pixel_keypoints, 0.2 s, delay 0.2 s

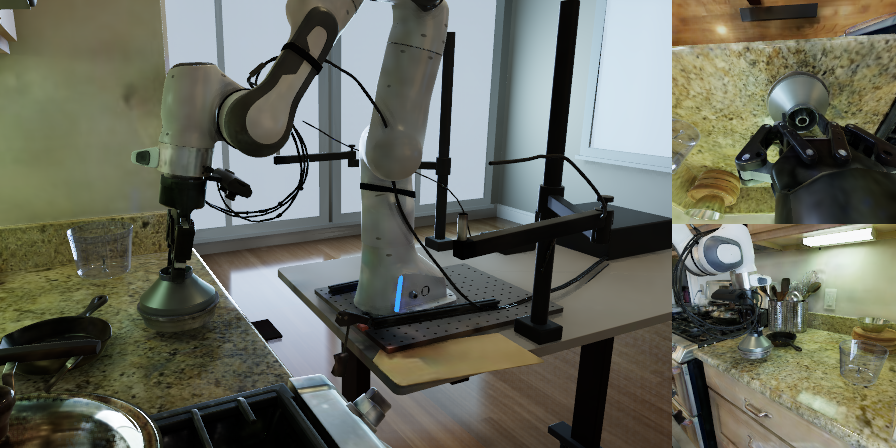R -273 80 939, -14 97 20, 38 24 -89, 57. Camera 416, 0 -97 -25

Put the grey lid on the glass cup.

R309380536304476517302483555
